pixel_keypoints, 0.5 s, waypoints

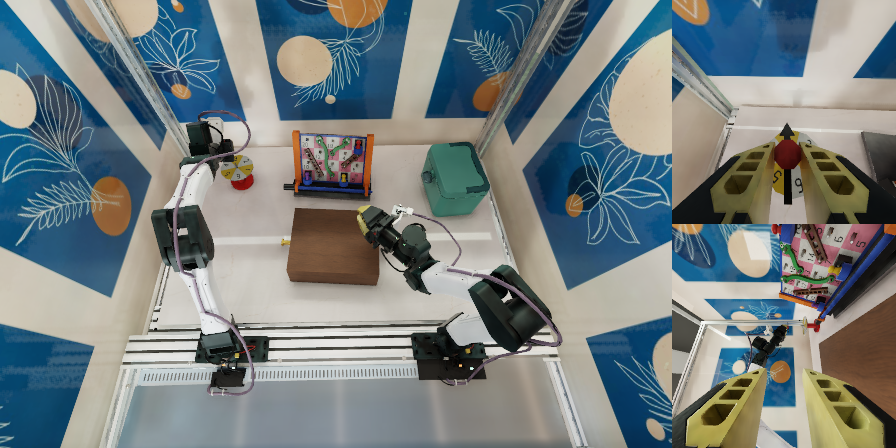R 70 -27 894, -68 -62 38, 2 51 86, 34. L -368 -256 1045, -4 -45 89, 100 -6 2, 22. Camera 973, -1 -50 -87

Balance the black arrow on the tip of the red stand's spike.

R557527501525477496524494504 L383404529397393529390394529
